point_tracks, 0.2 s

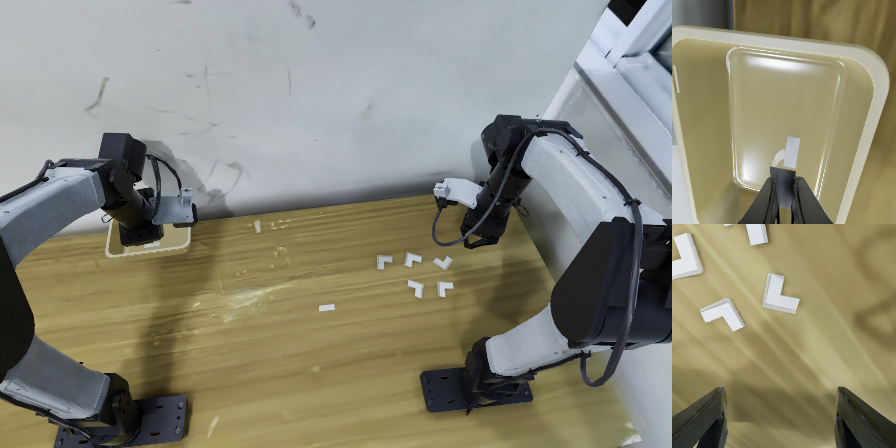R 271 17 712, -6 56 83, 45 -73 52, 56. L -374 11 739, -14 31 94, 27 93 -26, 10. Camera 729, 6 -54 -84
0: (499.5, 194.4, 0.613)
1: (468.4, 247.2, 0.692)
2: (477.8, 218.9, 0.732)
10: (130.1, 209.1, 0.626)
11: (154.2, 236.3, 0.735)
12: (152.2, 222.8, 0.742)

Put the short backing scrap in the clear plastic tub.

0: (499.5, 194.4, 0.613)
1: (468.4, 247.3, 0.692)
2: (477.8, 218.9, 0.732)
10: (130.1, 214.6, 0.660)
11: (153.9, 239.2, 0.770)
12: (153.9, 227.8, 0.777)
